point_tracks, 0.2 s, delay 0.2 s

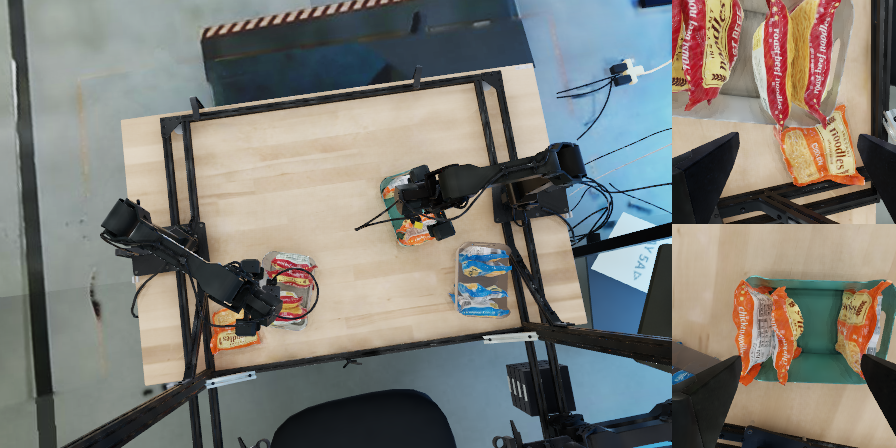R 217 -37 1272, -9 18 98, -36 -92 14, 79. L -198 193 1272, 10 31 94, -1 95 -31, 79. Camera 1448, 0 -15 -99
0: (438.3, 197.4, 1.154)
1: (432.3, 227.4, 1.265)
2: (416.9, 190.4, 1.279)
10: (241.9, 293.5, 1.159)
11: (253.9, 323.0, 1.257)
12: (256.4, 282.8, 1.288)

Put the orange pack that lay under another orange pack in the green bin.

0: (438.3, 197.4, 1.154)
1: (432.5, 227.7, 1.265)
2: (416.9, 190.3, 1.279)
10: (228.5, 322.0, 1.159)
11: (238.8, 344.0, 1.266)
12: (238.0, 302.7, 1.286)
